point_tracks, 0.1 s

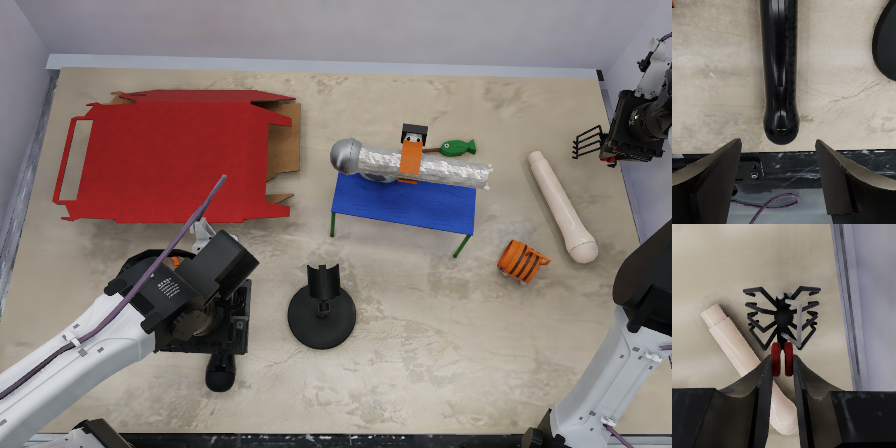R 477 -128 895, 8 -7 99, 97 24 -6, 18. L -180 173 757, -2 23 97, 100 5 1, 65. Camera 862, 3 -41 -91
0: (647.4, 144.3, 0.775)
1: (600.5, 147.8, 0.896)
2: (622.4, 152.9, 0.894)
10: (193.3, 341.3, 0.640)
11: (242.5, 343.2, 0.757)
12: (184.1, 340.5, 0.756)

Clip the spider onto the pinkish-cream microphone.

0: (660.1, 161.8, 0.743)
1: (608.9, 165.7, 0.863)
2: (620.8, 166.3, 0.863)
10: (193.3, 341.4, 0.640)
11: (242.6, 343.2, 0.757)
12: (184.1, 340.6, 0.756)
